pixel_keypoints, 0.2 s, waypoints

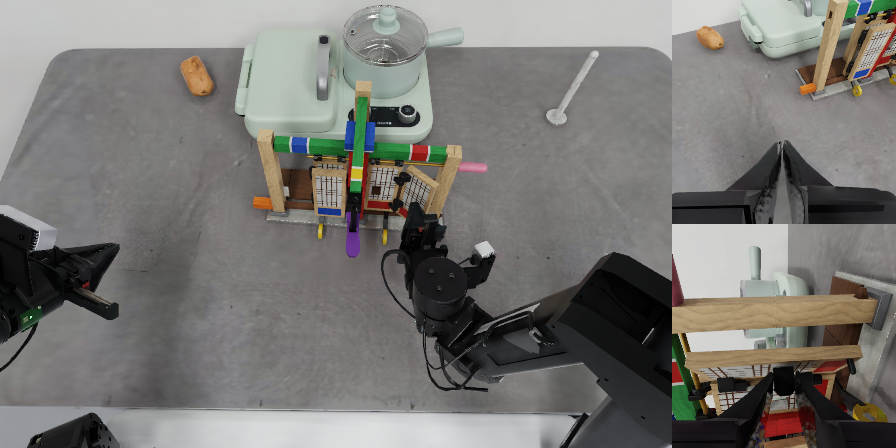R 121 -17 702, -4 -78 62, 0 62 79, 17. L -281 34 555, 35 -37 86, 91 36 -21, 0. Camera 702, 0 -49 -87

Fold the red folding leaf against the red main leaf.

R576583497575478507573491490 L181618500280546500267537500
